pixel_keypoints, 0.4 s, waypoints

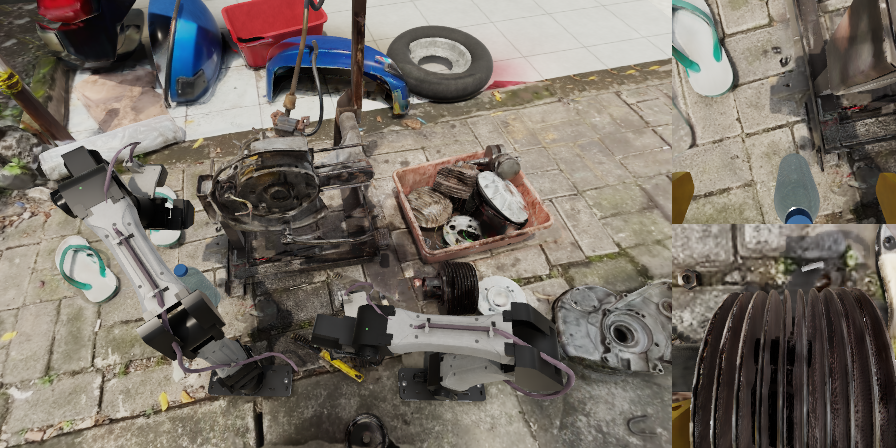R 52 258 825, -1 24 97, 98 -20 6, 83. L -373 -17 769, 3 8 100, 100 1 -3, 94. Camera 939, -2 -54 -84

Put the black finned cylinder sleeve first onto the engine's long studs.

R527672500497675497544658502 L295478500
